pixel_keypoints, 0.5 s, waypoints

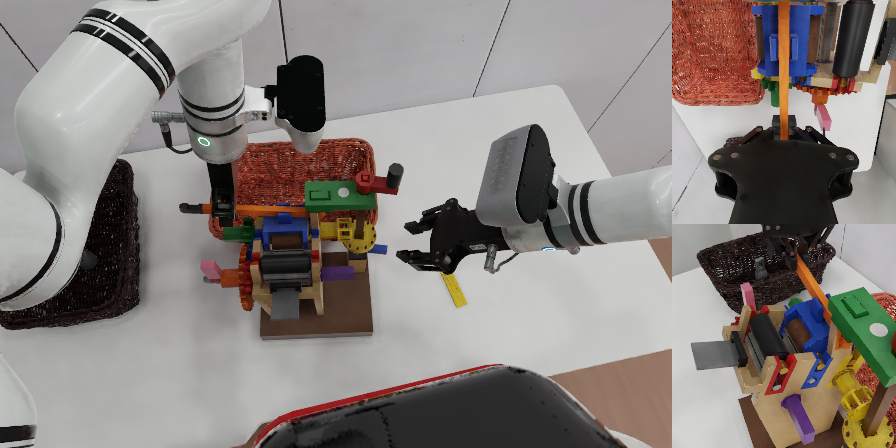R 98 22 575, -64 15 76, 31 -85 43, 35. L -138 -22 593, -14 46 88, 4 89 -46, 8. Camera 792, 0 -45 -89

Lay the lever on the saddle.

R664506500572556498583496502 L369403520392493520393471516
